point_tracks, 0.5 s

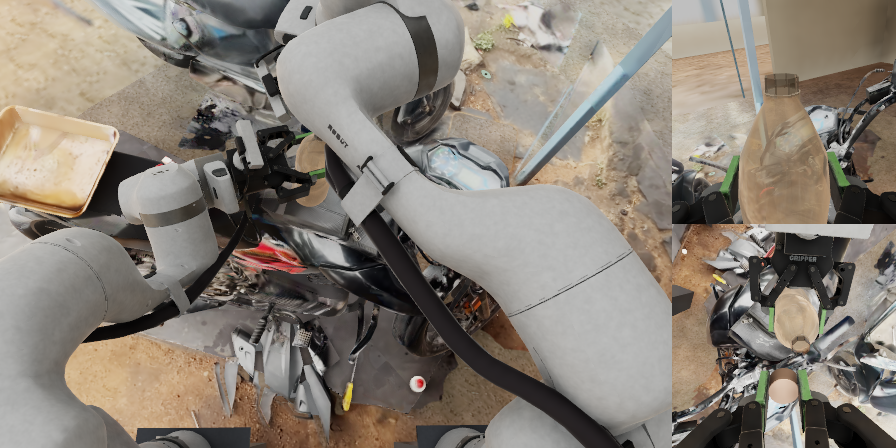R -1 -158 732, -10 33 94, -43 -87 25, 29. L -30 -129 868, 93 -28 24, 34 89 -29, 73. Camera 1928, 2 -40 -92
0: (344.4, 73.5, 0.619)
1: (341.9, 134.8, 0.726)
2: (328.5, 109.3, 0.738)
10: (256.2, 170.4, 0.839)
11: (328.1, 175.7, 0.855)
12: (311.3, 132.8, 0.882)

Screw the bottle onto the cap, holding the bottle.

0: (344.7, 84.5, 0.652)
1: (338.6, 133.5, 0.763)
2: (330.8, 124.6, 0.766)
10: (267.1, 179.7, 0.855)
11: (334.1, 175.0, 0.874)
12: (324.4, 150.3, 0.889)
